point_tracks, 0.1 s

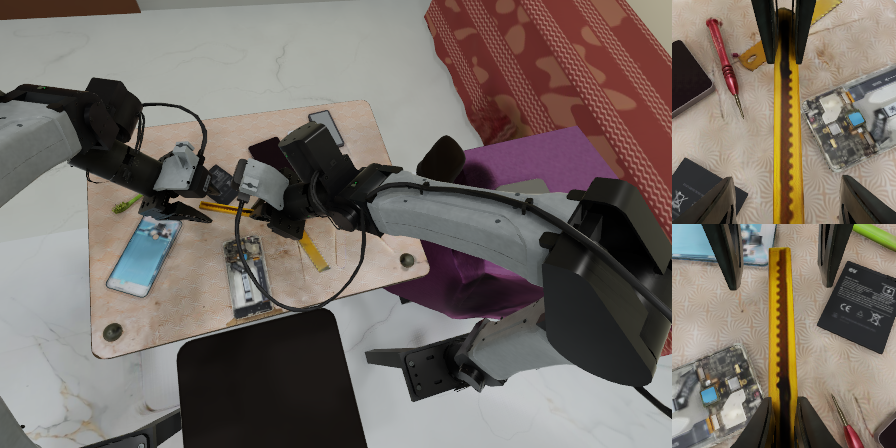R -136 -20 558, -79 14 59, 13 -92 38, 12. L -221 -34 555, 61 36 70, -12 92 -37, 51. Camera 614, 12 -37 -92
0: (309.0, 199.8, 0.486)
1: (255.7, 220.8, 0.552)
2: (259.8, 204.1, 0.564)
10: (135.1, 170.7, 0.471)
11: (202.3, 223.0, 0.542)
12: (213.5, 186.1, 0.568)

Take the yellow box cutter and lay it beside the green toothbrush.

0: (308.9, 199.9, 0.486)
1: (256.4, 217.8, 0.554)
2: (259.0, 207.4, 0.562)
10: (135.1, 170.7, 0.471)
11: (202.6, 222.1, 0.542)
12: (213.2, 186.8, 0.568)
